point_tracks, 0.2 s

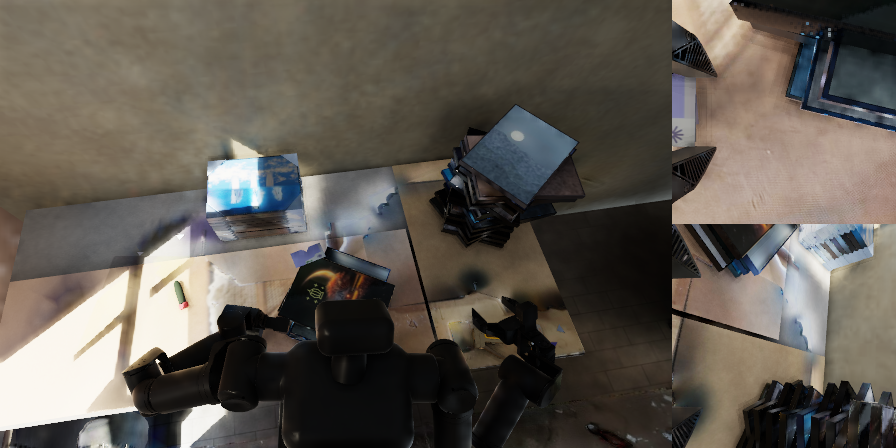R 472 250 1265, -30 -40 86, 94 -30 19, 103. L -265 403 1459, 6 47 88, -15 88 -46, 63. Camera 1538, 1 -46 -89
0: (509.8, 325.9, 1.161)
1: (467.3, 309.0, 1.253)
2: (500.7, 296.1, 1.277)
10: (256.2, 325.9, 1.354)
11: (261.2, 345.2, 1.441)
12: (266.5, 322.6, 1.478)

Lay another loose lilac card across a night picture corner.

10: (252.2, 322.6, 1.319)
11: (256.9, 342.0, 1.406)
12: (263.7, 320.6, 1.441)
